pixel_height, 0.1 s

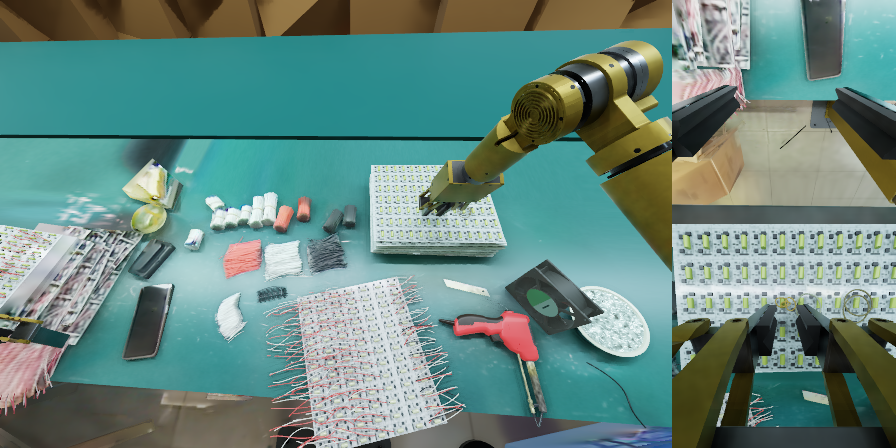R 205 527 364, 1 94 34, 100 0 -5, 21. L -534 474 78, 0 100 -3, 100 0 -7, 91. Camera 626, -4 84 53, 100 4 0

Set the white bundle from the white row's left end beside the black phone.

R433211100500500500515 L038340153500500500500
